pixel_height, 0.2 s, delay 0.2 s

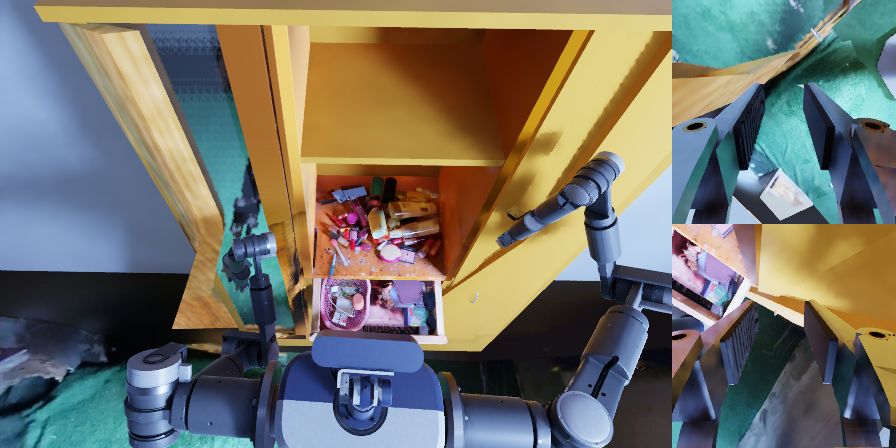R 461 912 572, 0 96 29, 83 -16 54, 34. L -319 1188 569, -24 95 18, 70 30 -65, 29. Camera 1254, 0 83 56, 100 -1 0

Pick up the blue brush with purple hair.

R507238342500500500501 L261277081534500511501
